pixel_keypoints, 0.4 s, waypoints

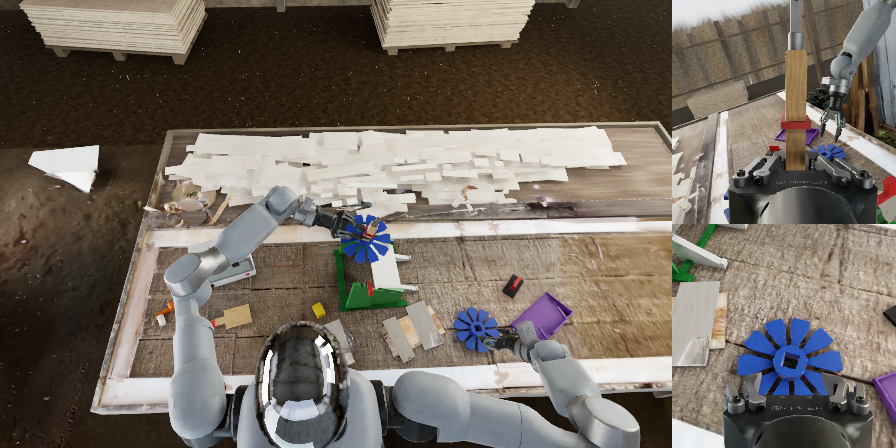R 538 385 1348, -19 4 98, 94 -27 19, 73. L 105 35 1222, 93 33 14, -28 91 -30, 22. Camera 1412, 2 -55 -84

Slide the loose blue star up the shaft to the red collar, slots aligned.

R662669547630663543655649543 L498498500532520503533512497
